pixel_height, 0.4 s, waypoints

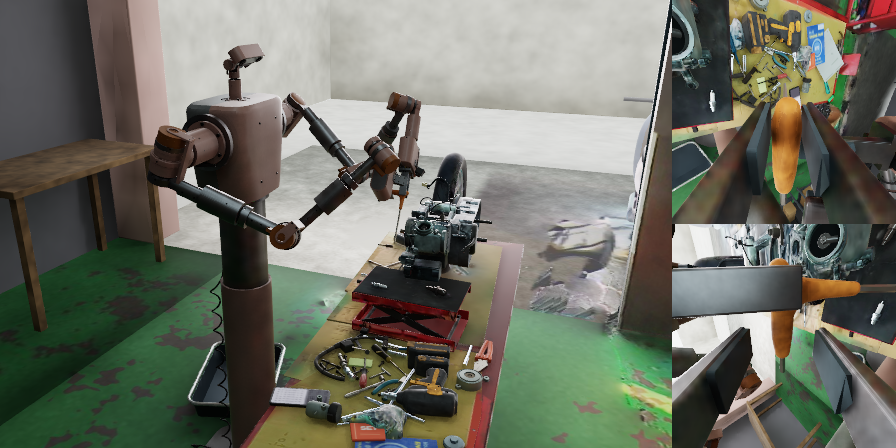R 171 535 1780, 25 64 73, -23 77 -60, 43. L 210 548 1788, -16 82 -55, -25 -57 -78, 19. Camera 1049, 0 34 94, 100 0 0

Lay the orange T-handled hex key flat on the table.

R392192499501498502462 L404193500501500499486
